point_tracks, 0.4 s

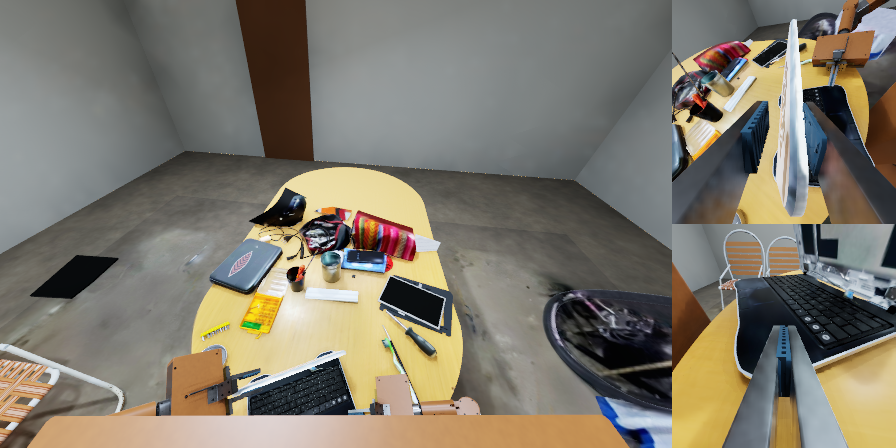R 48 515 615, -94 24 23, 3 -63 78, 0. L -183 353 511, 70 16 69, 33 78 -52, 26. Base. Camera 820, 1 -78 -63
0: (398.6, 412.8, 0.587)
1: (354.0, 419.9, 0.608)
2: (353.7, 410.4, 0.623)
10: (193.3, 402.0, 0.428)
11: (255.8, 393.7, 0.499)
12: (252.8, 370.3, 0.523)
base: (0.000, 0.000, 0.000)

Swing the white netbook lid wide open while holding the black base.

10: (193.4, 387.4, 0.439)
11: (254.7, 383.1, 0.507)
12: (252.1, 361.0, 0.533)
